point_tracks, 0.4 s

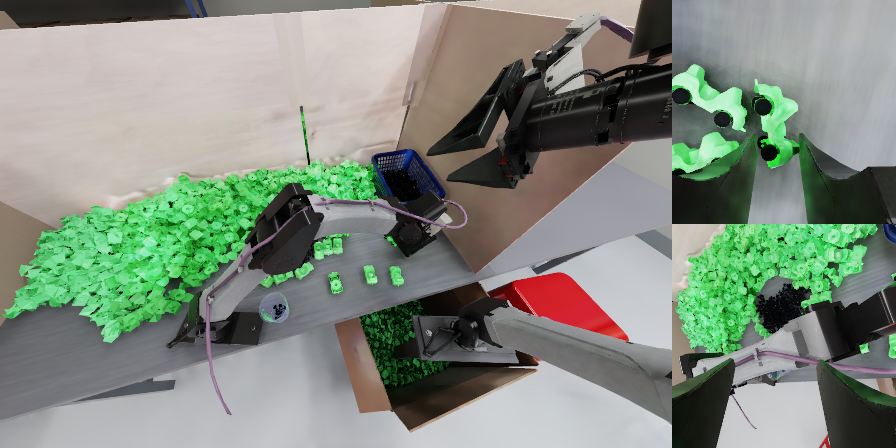R 174 -98 293, -48 -18 86, 74 44 51, 65. L 235 79 616, 53 30 79, 42 72 -55, 33. Camera 569, -2 -61 -79
0: (565.3, 148.4, 0.189)
1: (434.7, 142.9, 0.271)
2: (459.0, 176.3, 0.314)
10: (397.8, 239.7, 0.521)
11: (413.0, 254.6, 0.601)
12: (402.9, 241.9, 0.630)

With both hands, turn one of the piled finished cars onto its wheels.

0: (540.5, 180.3, 0.215)
1: (429.6, 160.1, 0.292)
2: (451.4, 187.9, 0.339)
10: (388.7, 214.5, 0.468)
11: (412.3, 230.1, 0.541)
12: (402.3, 218.5, 0.568)
